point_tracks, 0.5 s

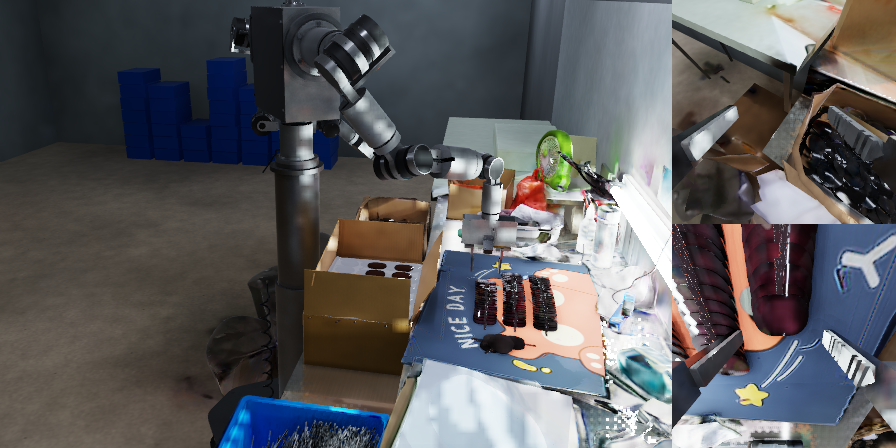R 424 124 1782, 0 94 35, -98 -6 18, 68. L 175 -252 2536, 69 53 50, 36 34 -87, 78. Base. Camera 923, 0 -94 -34
0: (488.9, 228.0, 1.740)
1: (501.5, 268.8, 1.773)
2: (469.6, 266.4, 1.790)
10: (359.3, 144.0, 2.476)
11: (384.4, 164.7, 2.493)
12: (374.3, 158.5, 2.578)
base: (0.000, 0.000, 0.000)

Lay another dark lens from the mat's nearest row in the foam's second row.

0: (488.5, 236.0, 1.745)
1: (500.8, 276.6, 1.779)
2: (469.5, 274.2, 1.795)
10: (359.3, 144.0, 2.476)
11: (384.5, 164.7, 2.493)
12: (374.3, 158.4, 2.578)
